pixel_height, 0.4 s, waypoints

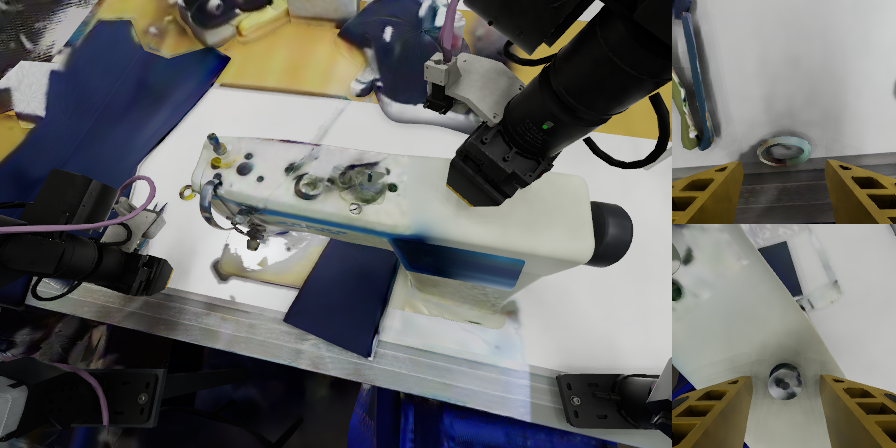R 145 303 191, -14 98 14, 68 -1 74, 45. L -350 523 139, 4 99 13, 96 0 -27, 54. Camera 563, -4 92 39, 100 4 0

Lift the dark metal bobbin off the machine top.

R474178247497500498501 L145275043504500498501
